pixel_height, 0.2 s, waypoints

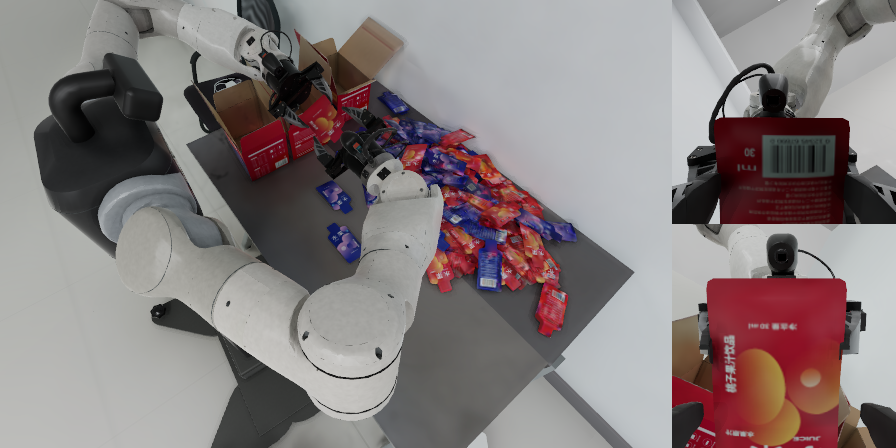R -11 477 558, -56 4 82, 71 -49 51, 82. L -40 450 572, 52 0 -86, -74 50 -45, 63. Camera 837, 0 83 55, 100 0 0

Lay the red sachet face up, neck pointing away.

R329126360500499500500 L318113386500500500460
